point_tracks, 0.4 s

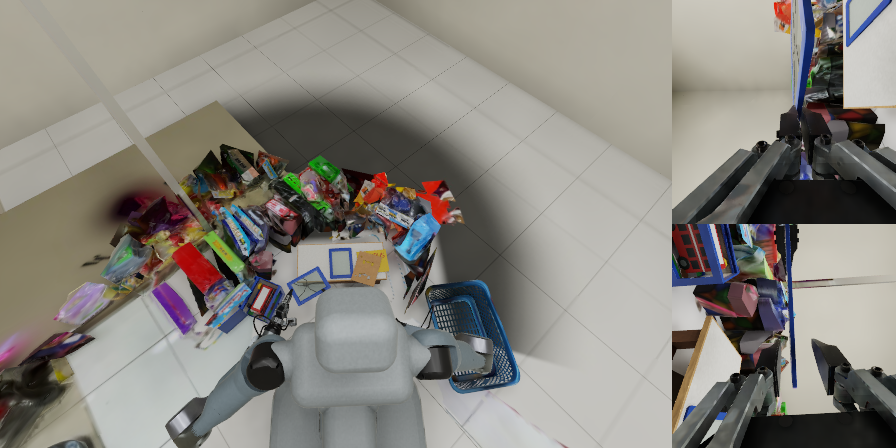R -51 291 1389, -83 -49 26, -1 -47 -88, 30. L -191 288 1395, 37 -82 44, 0 48 88, 4. Camera 1647, -1 -47 -88
0: (347.5, 307.5, 1.357)
1: (324.3, 293.4, 1.411)
2: (323.8, 290.2, 1.367)
10: (279.2, 317.2, 1.342)
11: (292.0, 291.8, 1.405)
12: (291.3, 290.1, 1.384)

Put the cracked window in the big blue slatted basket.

0: (345.1, 305.6, 1.361)
1: (322.0, 291.7, 1.415)
2: (321.5, 288.4, 1.371)
10: (279.3, 317.2, 1.342)
11: (292.1, 291.6, 1.403)
12: (291.5, 290.2, 1.386)
